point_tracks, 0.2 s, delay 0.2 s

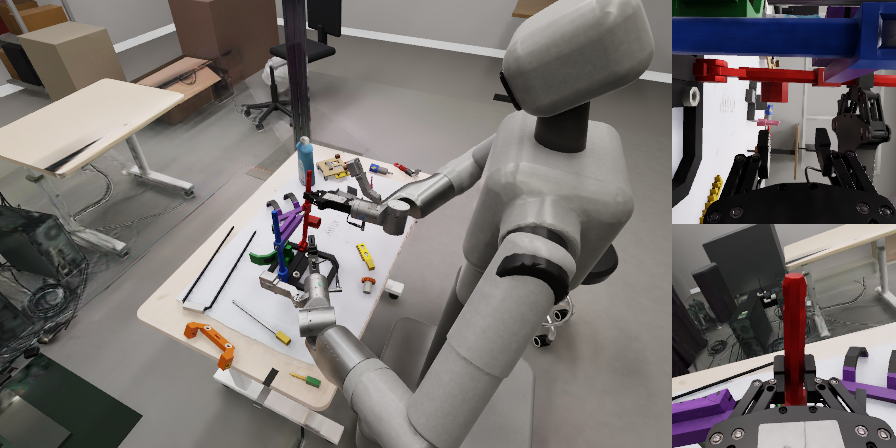R -75 -83 1036, -92 -28 28, 37 -40 84, 14. L -66 58 992, -12 -60 79, -3 -80 -60, 35. Camera 844, 0 -72 -69
0: (348.8, 206.0, 1.003)
1: (306.8, 196.8, 1.022)
2: (312.0, 192.8, 1.050)
10: (314.9, 277.0, 0.897)
11: (311.2, 237.7, 0.975)
12: (312.5, 253.1, 1.008)

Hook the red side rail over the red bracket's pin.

0: (348.0, 208.8, 0.992)
1: (306.7, 198.5, 1.017)
2: (309.8, 195.7, 1.033)
10: (314.9, 277.0, 0.897)
11: (311.1, 237.7, 0.975)
12: (312.5, 253.2, 1.009)
